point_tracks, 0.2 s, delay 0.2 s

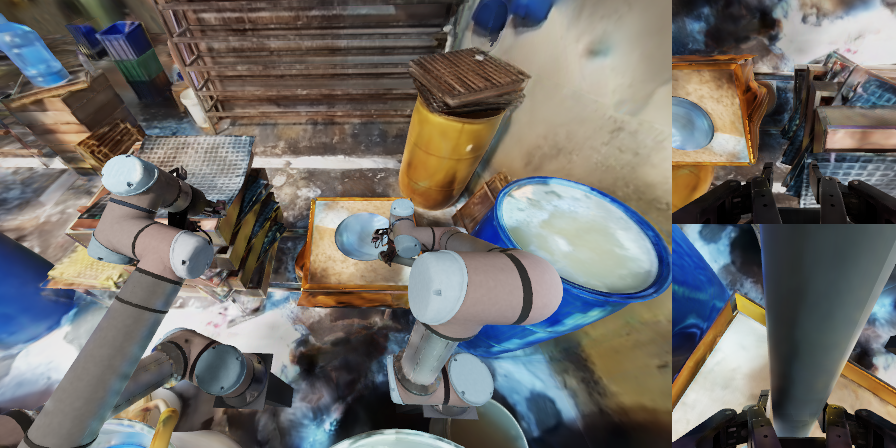R 244 155 1068, 7 68 73, -86 41 -30, 47. L -357 -34 754, 6 17 98, -100 0 6, 40. Camera 1724, -2 -62 -78
0: (396.7, 242.9, 0.981)
1: (400.0, 257.1, 1.078)
2: (387.4, 264.2, 1.059)
10: (191.2, 202.2, 0.636)
11: (206.4, 212.5, 0.755)
12: (225.9, 212.4, 0.752)

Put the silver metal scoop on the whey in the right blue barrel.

0: (398.1, 238.1, 0.958)
1: (397.4, 255.2, 1.049)
2: (392.3, 258.1, 1.041)
10: (191.2, 202.2, 0.636)
11: (206.3, 212.4, 0.755)
12: (225.9, 212.4, 0.752)
